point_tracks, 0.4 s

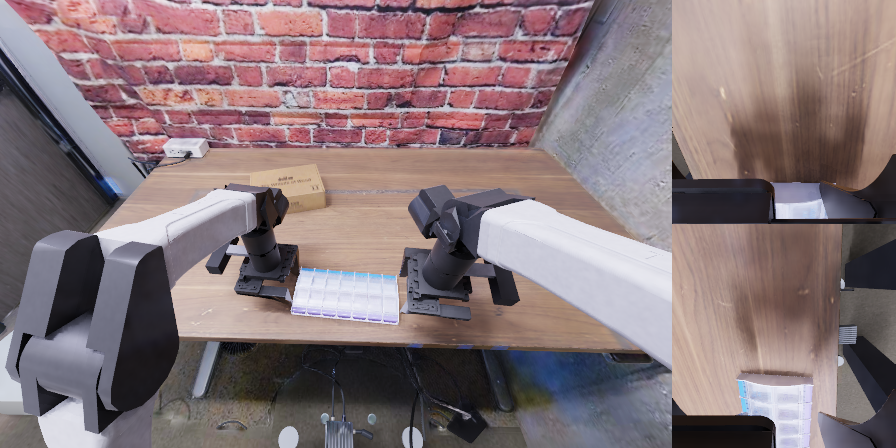R 132 132 509, 4 59 81, -13 81 -58, 73. L -97 141 588, 1 70 71, 11 -71 70, 74. Camera 544, -2 -69 -73
0: (416.6, 263.1, 0.412)
1: (403.0, 270.1, 0.536)
2: (404.1, 315.7, 0.482)
10: (285.6, 253.5, 0.503)
11: (297.7, 269.4, 0.621)
12: (288.4, 305.9, 0.555)

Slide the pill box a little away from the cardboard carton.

0: (416.6, 263.1, 0.412)
1: (403.0, 269.8, 0.536)
2: (404.2, 315.9, 0.482)
10: (294.8, 254.8, 0.504)
11: (305.5, 269.9, 0.622)
12: (297.0, 306.6, 0.557)
